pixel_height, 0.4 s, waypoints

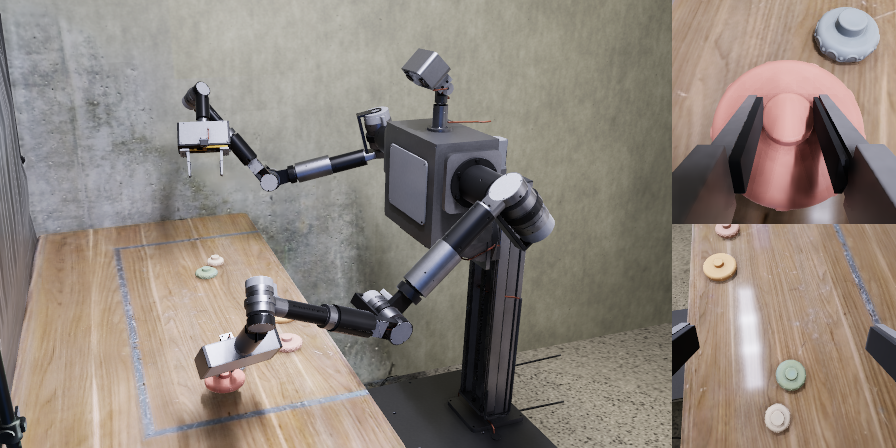R -379 535 1904, 12 71 -70, -98 0 -17, 82. L -234 780 1237, -35 71 61, 86 0 50, 24. Base. Head 0 46. Camera 849, 0 34 94, 100 0 0

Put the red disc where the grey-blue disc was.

R206172314500500500500 L225372064500500500476 B500500500 E500500
